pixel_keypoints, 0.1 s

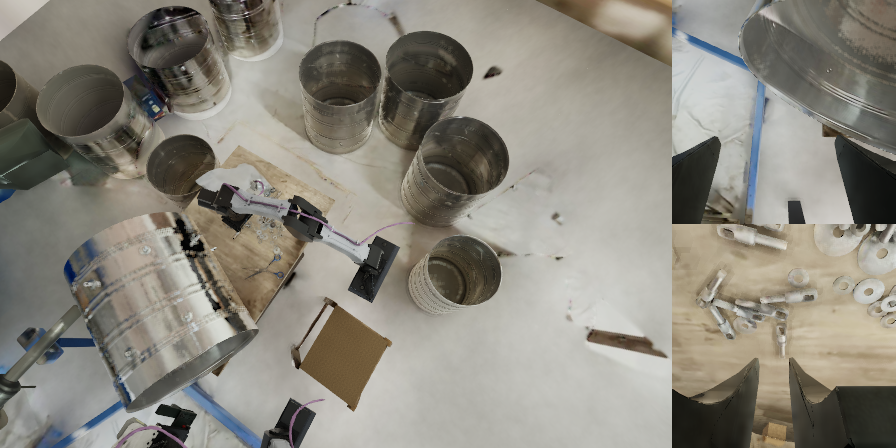R -355 9 1336, -4 21 98, 81 58 -9, 22. L -425 489 914, -72 -22 65, 49 -83 26, 87. Camera 1324, 0 -30 -95

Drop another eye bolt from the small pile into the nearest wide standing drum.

R393495506397499506408512505 L350843500
